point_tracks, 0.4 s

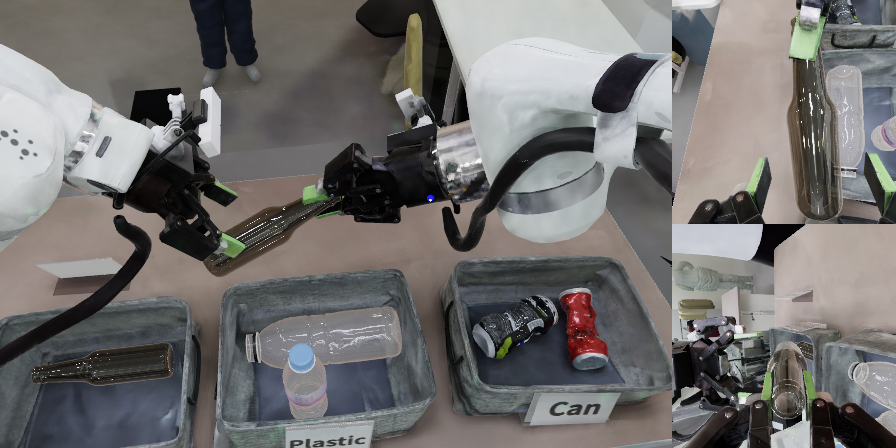R -22 -28 653, -88 21 42, 47 51 73, 29. L -127 1 649, 63 40 67, 23 73 -64, 82. Camera 748, 0 -66 -75
0: (407.4, 178.0, 0.603)
1: (308.6, 191.0, 0.636)
2: (327.5, 211.7, 0.671)
10: (152.7, 181.8, 0.569)
11: (239.6, 256.1, 0.616)
12: (231.4, 196.6, 0.682)

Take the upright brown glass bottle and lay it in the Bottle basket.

0: (407.4, 178.1, 0.603)
1: (314.3, 197.3, 0.646)
2: (322.2, 205.9, 0.661)
10: (168.1, 189.9, 0.584)
11: (252.2, 261.3, 0.631)
12: (243.1, 202.9, 0.697)
